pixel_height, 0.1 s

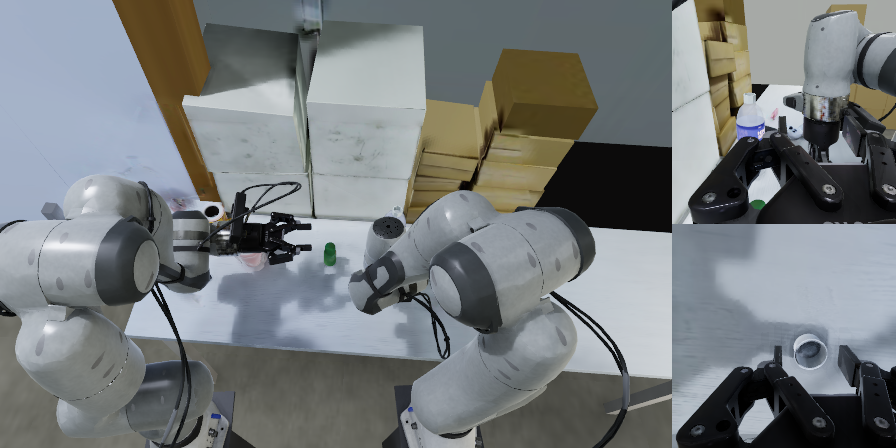R 132 1096 494, 1 100 0, -100 1 -3, 56. L -52 871 538, 100 0 4, 4 0 -100, 57. Camera 1126, 2 83 55, 100 -2 0

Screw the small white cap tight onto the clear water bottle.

R374293023500500500499 L308237255500500500501
